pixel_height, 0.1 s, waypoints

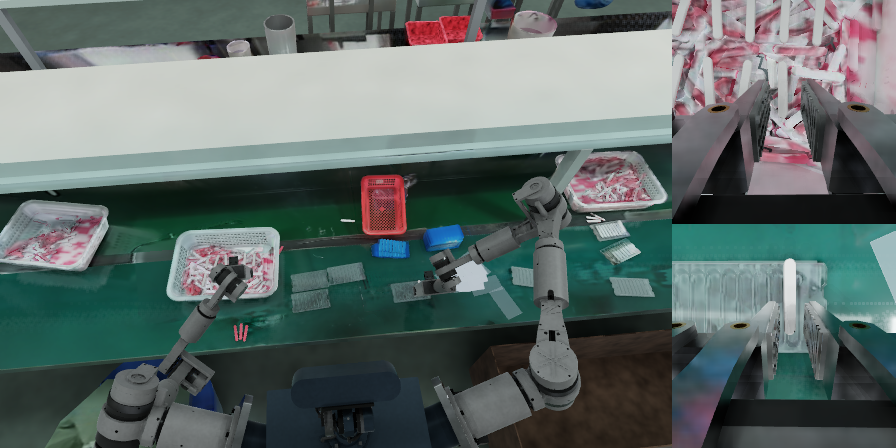R 275 1269 592, -4 93 36, 99 -1 12, 17. L -330 1218 626, -5 90 43, 99 0 12, 21. Camera 1295, -1 83 56, 100 1 0

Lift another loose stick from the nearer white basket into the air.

R423290031501499500509 L243277065499499501501
